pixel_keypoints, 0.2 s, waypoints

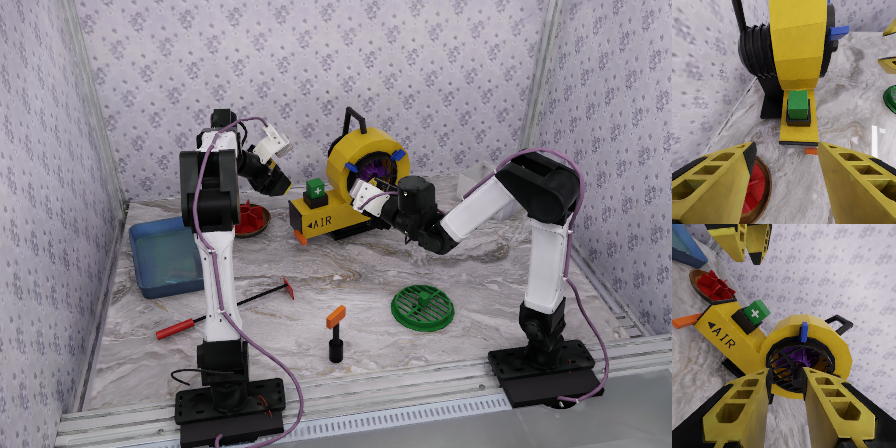R 72 -71 1365, -51 -42 75, 45 -87 -18, 27. L -125 -108 1407, 65 19 73, 51 61 -61, 59. Camera 941, 0 -81 -58

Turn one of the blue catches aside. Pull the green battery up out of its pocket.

R561478498526454496534431496 L414410508461443505447417503
